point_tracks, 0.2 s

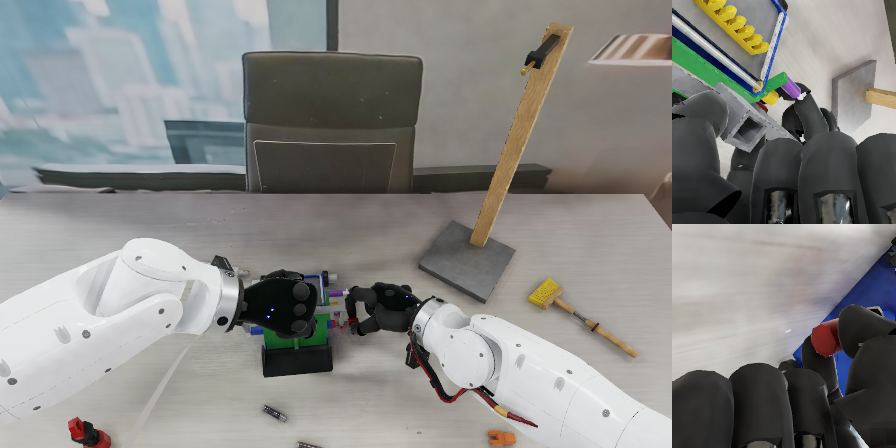R 28 174 743, -84 48 26, 7 57 -82, 13, tips -11 -137 188, -5 -154 187, -19 -117 104, -8 -115 99, 5 -116 88. L -69 140 645, -5 32 95, 99 -9 8, 17, tips -13 143 197, -11 163 190, -13 122 113, 1 121 103, 13 122 90. Camera 695, 0 -69 -73
0: (409.7, 291.0, 0.712)
1: (350.3, 313.3, 0.757)
2: (352.2, 327.0, 0.730)
3: (-0.011, -0.137, 0.188)
4: (-0.005, -0.154, 0.187)
5: (-0.019, -0.117, 0.104)
6: (-0.008, -0.115, 0.099)
7: (0.005, -0.116, 0.088)
10: (287.0, 302.0, 0.532)
11: (303.9, 311.6, 0.647)
12: (280.4, 314.0, 0.644)
13: (-0.013, 0.143, 0.197)
14: (-0.011, 0.163, 0.190)
15: (-0.013, 0.122, 0.113)
16: (0.001, 0.121, 0.103)
17: (0.013, 0.122, 0.090)

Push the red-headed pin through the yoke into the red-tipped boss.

0: (407.3, 291.1, 0.712)
1: (348.3, 316.0, 0.751)
2: (349.4, 324.4, 0.735)
4: (-0.005, -0.155, 0.187)
6: (-0.009, -0.115, 0.098)
10: (287.0, 302.0, 0.532)
11: (298.5, 312.1, 0.646)
12: (285.7, 313.4, 0.645)
13: (-0.014, 0.143, 0.197)
